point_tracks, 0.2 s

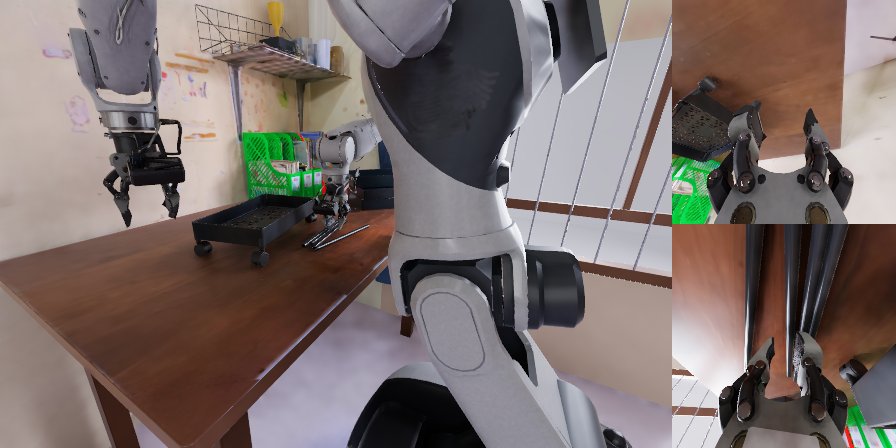R -3 11 914, 0 95 31, -92 -12 36, 27. L -335 -12 506, 0 95 31, -79 19 -59, 56. Camera 317, 0 -95 -31
0: (335.0, 190.8, 0.877)
1: (341.7, 228.1, 0.905)
2: (328.4, 226.4, 0.923)
10: (135.3, 148.1, 0.468)
11: (124.3, 221.0, 0.484)
12: (173.7, 213.5, 0.528)

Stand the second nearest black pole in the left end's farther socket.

0: (334.6, 192.9, 0.880)
1: (341.3, 230.0, 0.909)
2: (328.0, 228.2, 0.926)
10: (135.3, 148.1, 0.469)
11: (124.2, 221.0, 0.484)
12: (173.7, 213.5, 0.528)
